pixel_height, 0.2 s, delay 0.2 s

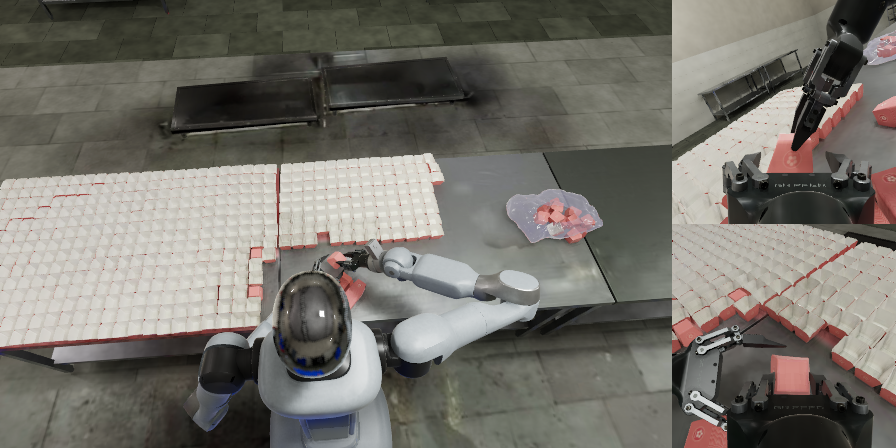R 14 1270 619, -61 69 39, 62 11 77, 41. L -3 1286 614, 56 24 79, 70 36 -61, 79. Camera 1428, 0 85 52, 100 0 0

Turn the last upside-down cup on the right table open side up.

R341259159500500500498 L337262142500500500497
